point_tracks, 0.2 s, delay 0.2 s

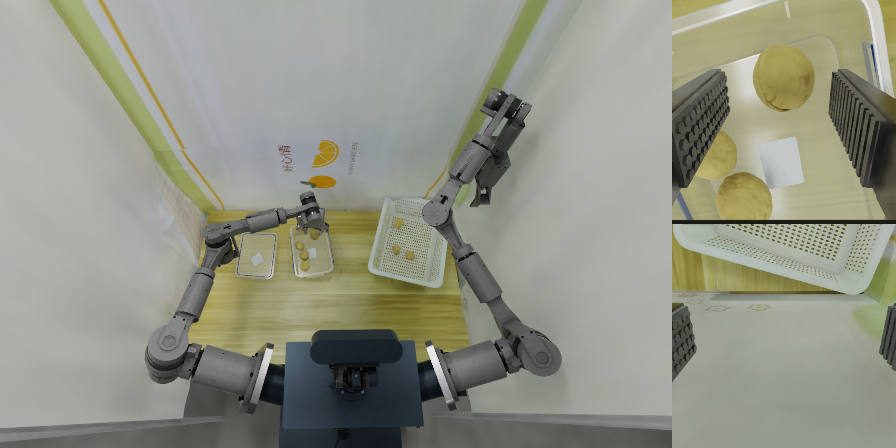R 405 -92 1084, -3 47 88, -2 -88 47, 81. L -87 30 1403, 0 34 94, 99 10 -4, 50. Camera 1324, 1 -46 -89
0: (486.4, 169.2, 0.979)
1: (473.9, 207.8, 1.060)
2: (467.5, 179.6, 1.108)
10: (311.6, 220.8, 1.290)
11: (322.4, 232.5, 1.402)
12: (304.7, 230.7, 1.404)

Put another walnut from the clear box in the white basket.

0: (486.4, 169.1, 0.979)
1: (474.0, 207.8, 1.061)
2: (467.5, 179.6, 1.108)
10: (312.5, 224.6, 1.320)
11: (322.9, 235.9, 1.432)
12: (305.3, 234.0, 1.434)
